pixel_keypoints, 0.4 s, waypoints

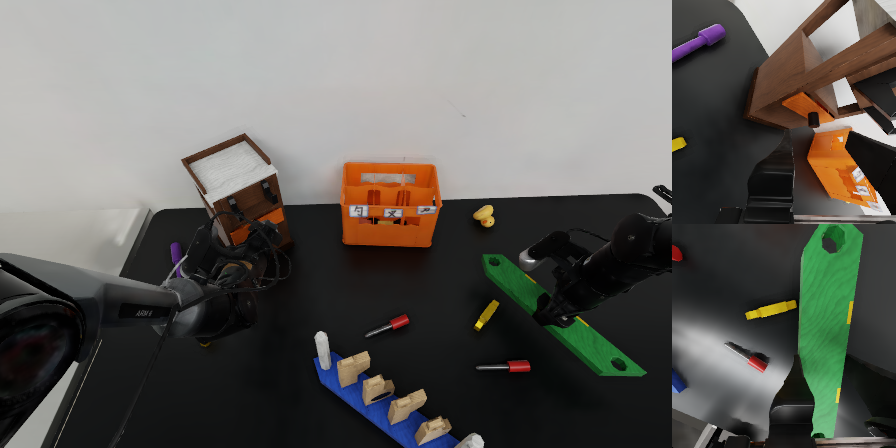R 362 143 599, -5 56 83, 84 -42 33, 51. L -140 34 639, 0 -33 94, 54 -79 -28, 67. Camera 628, -4 -65 -76

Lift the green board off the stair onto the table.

R773596516711651519737623512 L406575500436498499411558501
